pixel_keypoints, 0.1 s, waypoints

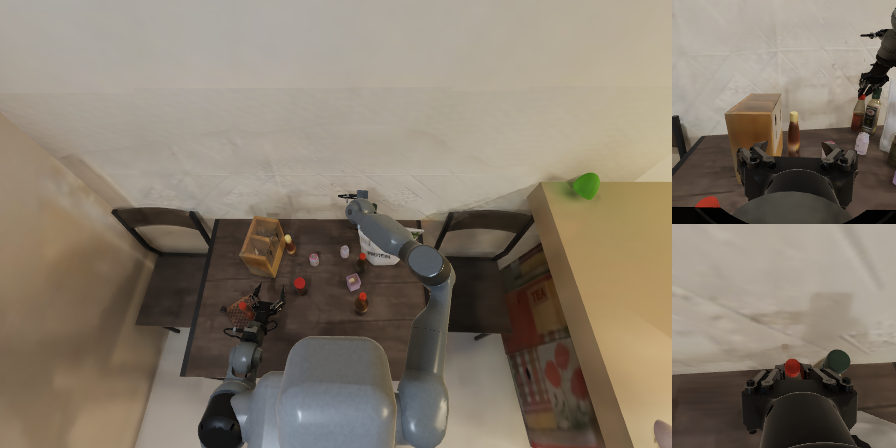R 104 -65 1428, 5 -8 100, 100 4 -4, 25. L -243 236 1234, 14 -70 71, 99 12 -8, 89. Camera 1394, -2 -48 -88

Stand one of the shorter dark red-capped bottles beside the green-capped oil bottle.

R524481505521480505525480505
